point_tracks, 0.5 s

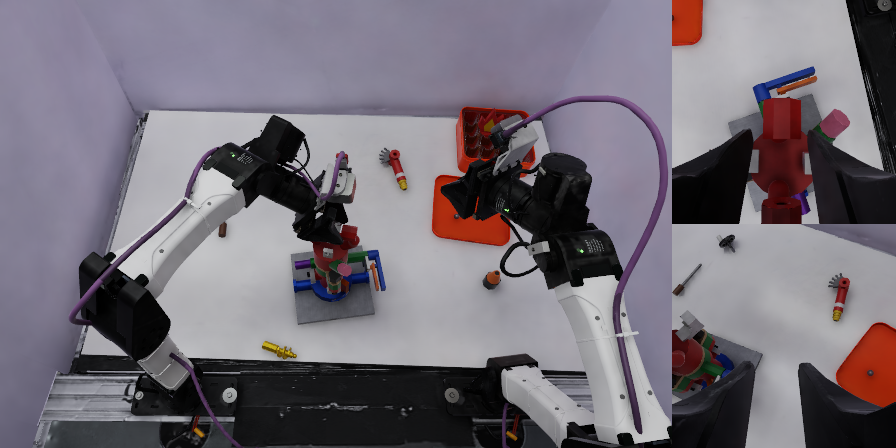R 204 -67 770, -53 -51 67, 84 -37 39, 31. L 9 8 819, 83 41 37, -18 84 -52, 40. Camera 965, 0 -51 -86
0: (512.7, 220.4, 0.690)
1: (445.1, 189.4, 0.760)
2: (467.3, 179.4, 0.780)
10: (282.4, 199.8, 0.774)
11: (338.0, 242.7, 0.803)
12: (343.8, 214.7, 0.834)

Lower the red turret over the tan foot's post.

0: (512.7, 220.3, 0.690)
1: (445.0, 189.3, 0.760)
2: (467.3, 179.2, 0.780)
10: (265.5, 202.6, 0.729)
11: (323.7, 244.1, 0.774)
12: (331.8, 214.1, 0.790)
